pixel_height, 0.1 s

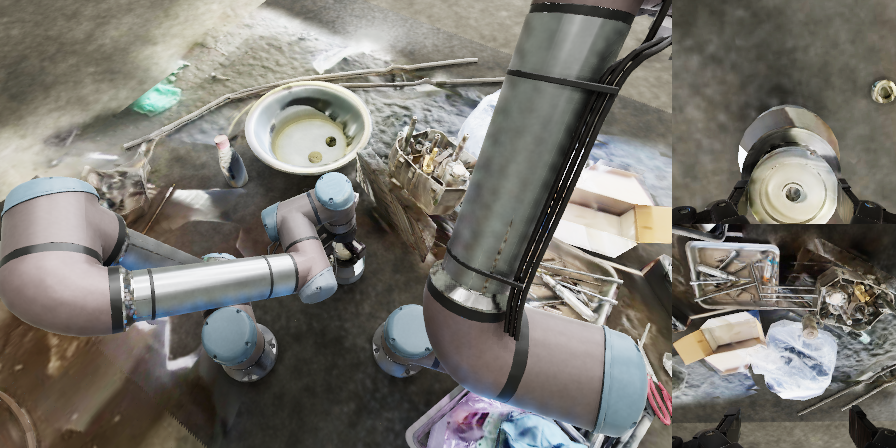R 413 328 467, 26 88 40, -82 -2 57, 87. L 6 908 432, 8 99 7, -70 1 72, 71. Camera 1037, -2 87 48, 100 2 0

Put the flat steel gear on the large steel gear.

R639041708500500500501 L345247125500500500490
